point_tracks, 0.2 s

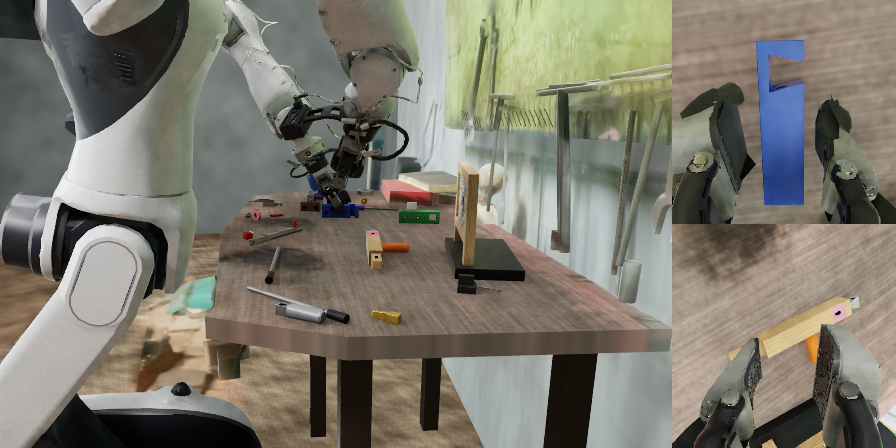R 10 -80 1031, -26 65 71, 27 -66 70, 34. L 13 -43 1482, 49 85 19, -2 23 -97, 40. Camera 336, 0 -97 -24
0: (360.9, 127.2, 0.945)
1: (337.5, 188.3, 1.012)
2: (345.4, 170.0, 1.049)
10: (317.8, 166.5, 1.459)
11: (341.1, 209.5, 1.453)
12: (341.3, 204.7, 1.511)

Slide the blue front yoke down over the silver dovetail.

0: (361.0, 127.1, 0.945)
1: (337.5, 188.3, 1.012)
2: (345.5, 169.8, 1.050)
10: (317.8, 168.3, 1.460)
11: (341.1, 211.3, 1.455)
12: (341.3, 206.6, 1.511)
